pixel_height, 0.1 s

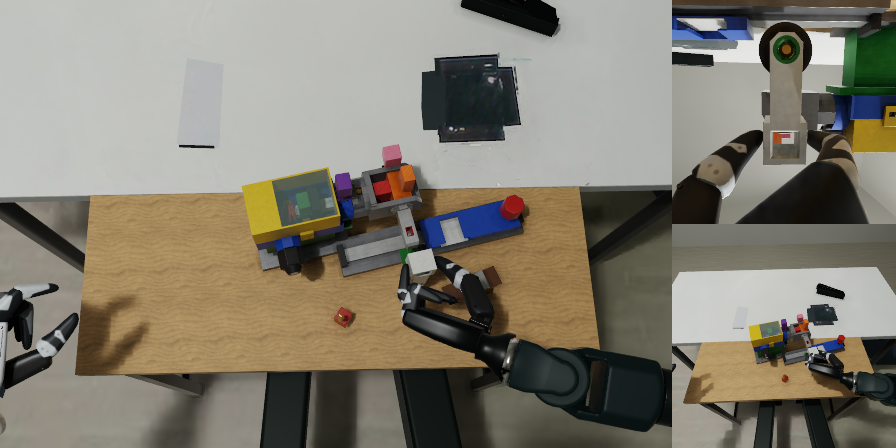R 111 896 219, -26 25 93, -96 0 -27, 32, tips 8 71 188, 24 122 187, 7 87 132, -14 98 127, -34 112 121. L -309 789 147, 83 1 55, -46 -53 71, 32, tips 10 100 184, 0 138 196, 15 94 146, 37 102 140, 57 114 131. Camera 1017, 0 96 29, 100 0 0

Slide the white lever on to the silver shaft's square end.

R417259121501501499468i500500500r500500500 L064303228500500500506t500501499i500499500
